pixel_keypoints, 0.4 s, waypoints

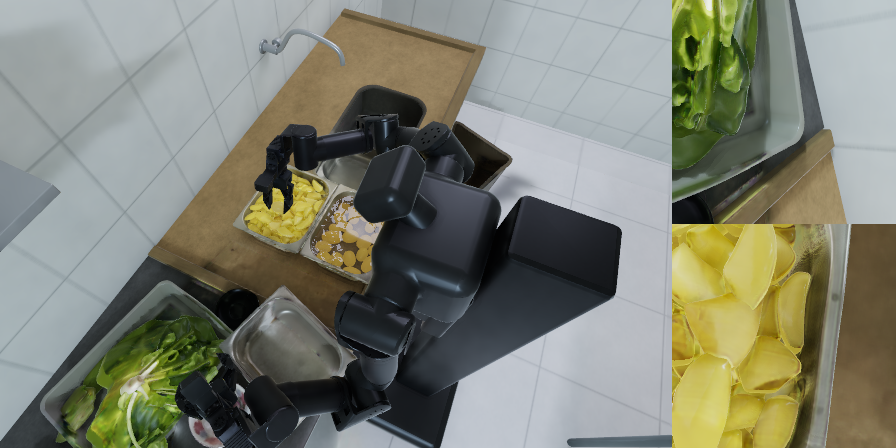R -206 -57 1363, -11 71 70, -94 -30 16, 52. L -351 370 987, -55 -25 80, 75 -57 34, 103. Camera 1281, 0 -50 -86

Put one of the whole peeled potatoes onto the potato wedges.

R441437504448481503432472503
